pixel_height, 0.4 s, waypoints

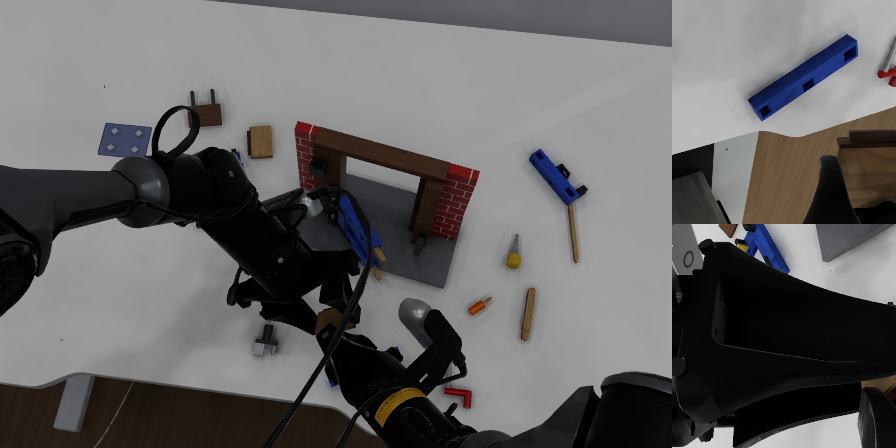R -2 767 195, -47 57 67, 51 80 -33, 7. L -6 766 222, 52 79 -32, 85 -52 9, 47. Camera 886, 0 92 40, 100 0 0

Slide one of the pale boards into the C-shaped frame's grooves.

R332339118499500500493 L331315120500500500489
